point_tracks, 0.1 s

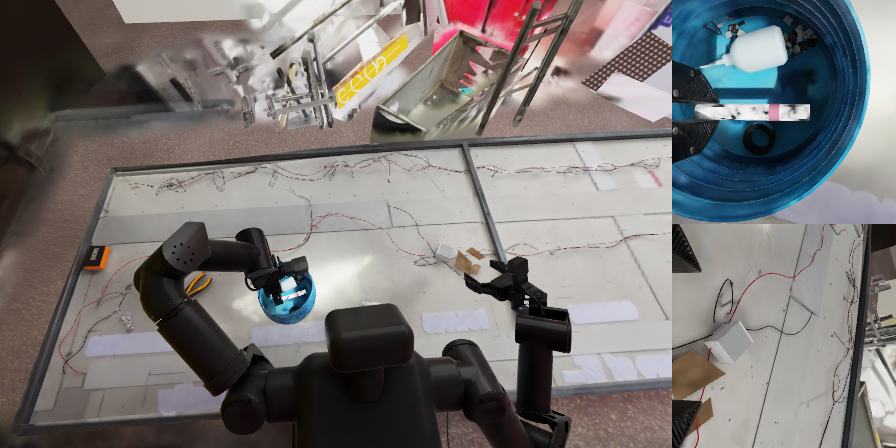R 477 149 1138, -35 -33 88, 91 -36 23, 103. L -202 266 1165, 4 58 82, 32 77 -56, 14. Camera 1229, 1 -48 -88
0: (501.5, 284.2, 1.032)
1: (459.4, 274.2, 1.124)
2: (488.3, 260.4, 1.152)
10: (272.3, 284.7, 1.067)
11: (279.9, 303.6, 1.155)
12: (277.8, 295.0, 1.174)

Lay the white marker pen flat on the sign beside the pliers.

10: (271.1, 283.4, 1.052)
11: (278.6, 300.4, 1.145)
12: (277.2, 295.3, 1.156)
